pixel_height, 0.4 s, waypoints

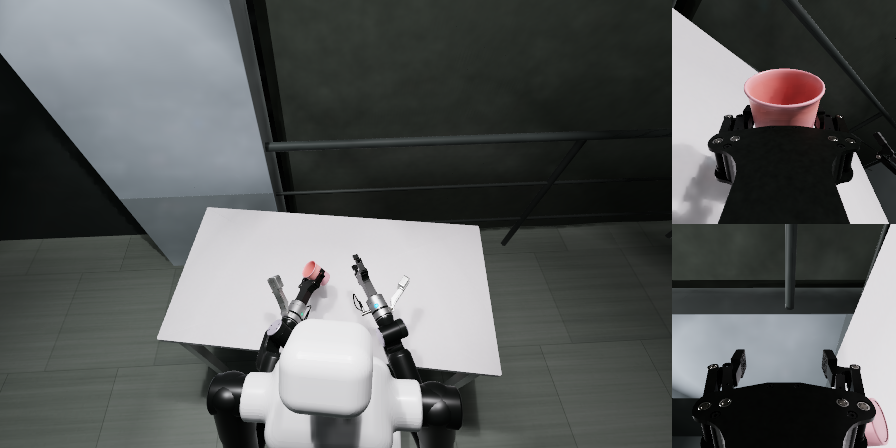R 69 1072 567, -39 0 92, 0 100 0, 67. L -76 1154 566, 35 19 92, 71 -69 -13, 60. Camera 1304, 0 83 56, 100 0 0

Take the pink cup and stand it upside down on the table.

R356264233 L324258198491501449488
